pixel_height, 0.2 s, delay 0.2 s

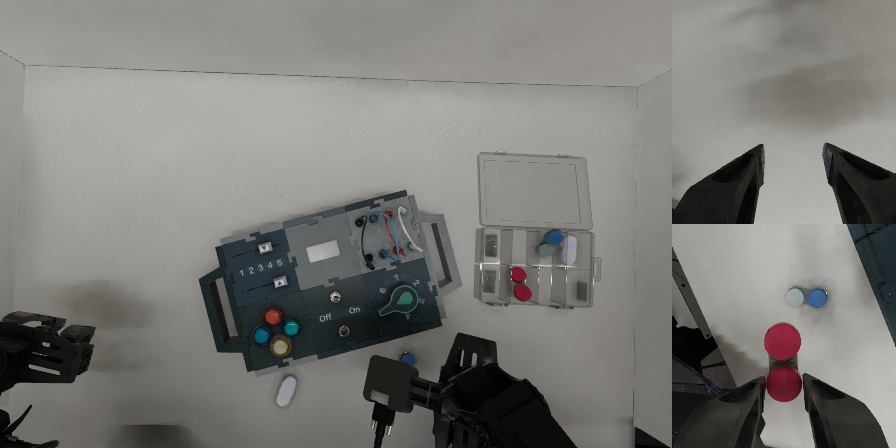R 161 472 -225, 10 92 -39, 27 35 90, 27. L -372 518 -136, -1 100 0, -96 -1 26, 39. Camera 631, 2 100 3, 100 -2 0

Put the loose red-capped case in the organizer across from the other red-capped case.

R497375167496536484487 L074328113500500500501
